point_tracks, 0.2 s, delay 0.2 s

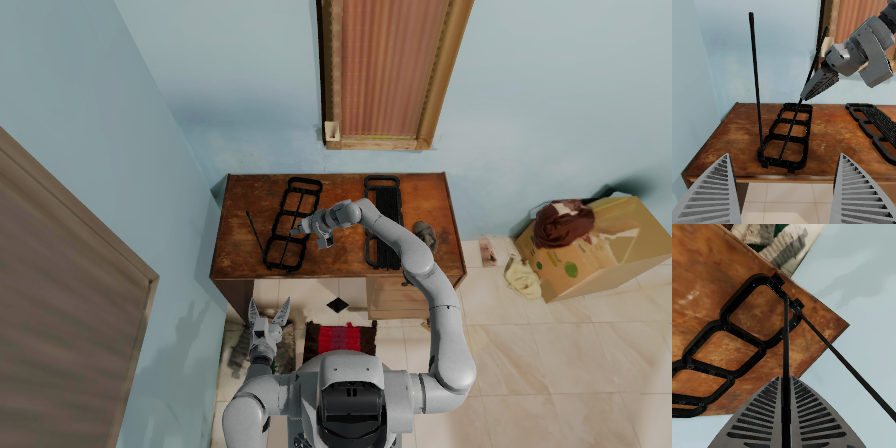R -172 29 1470, -61 18 77, -70 32 -64, 7. L -231 272 1286, -2 -60 80, 100 -3 0, 119. Camera 1513, -1 -52 -85
0: (310.2, 226.0, 1.377)
1: (296.2, 230.2, 1.478)
2: (291.0, 232.4, 1.461)
10: (266.3, 328.8, 1.190)
11: (290.4, 300.2, 1.286)
12: (251.3, 301.3, 1.286)

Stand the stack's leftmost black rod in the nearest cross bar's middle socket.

0: (303.8, 229.1, 1.360)
1: (291.3, 232.3, 1.463)
2: (287.3, 234.4, 1.452)
